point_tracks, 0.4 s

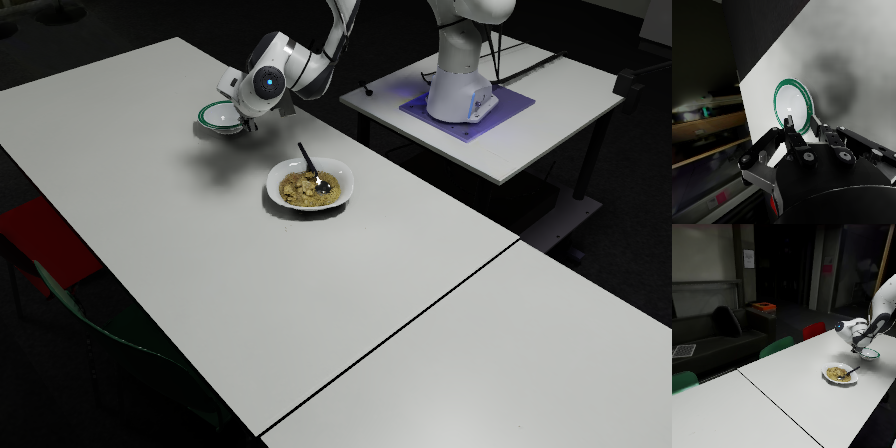R -256 -299 1600, -33 1 94, 27 96 9, 35. Camera 909, 0 -76 -65
0: (249.0, 103.0, 1.487)
1: (237.1, 101.6, 1.597)
2: (243.0, 121.9, 1.602)

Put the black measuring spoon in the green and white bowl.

0: (267.6, 73.5, 1.603)
1: (273.7, 84.9, 1.726)
2: (274.3, 102.4, 1.713)
